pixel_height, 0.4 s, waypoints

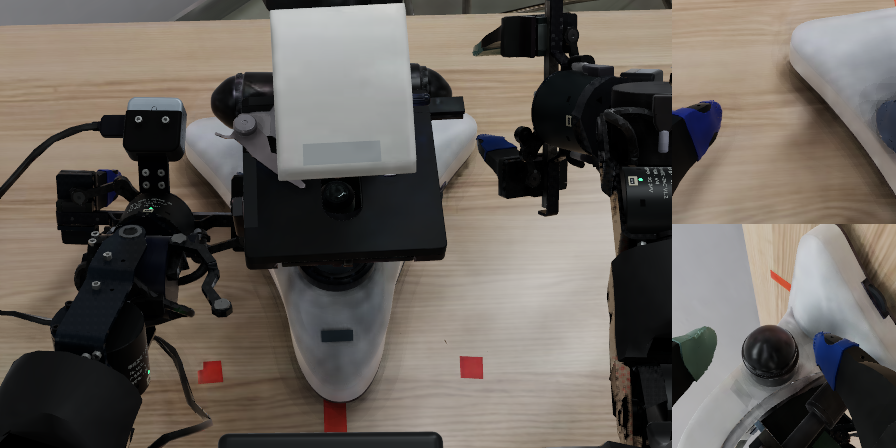R 122 678 540, -43 64 64, 3 72 -69, 65. L -136 755 505, 2 60 80, 100 1 -3, 99. Camera 818, 0 85 52, 100 0 0

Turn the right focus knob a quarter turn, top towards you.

R472096134494501499501 L184200051495501500501
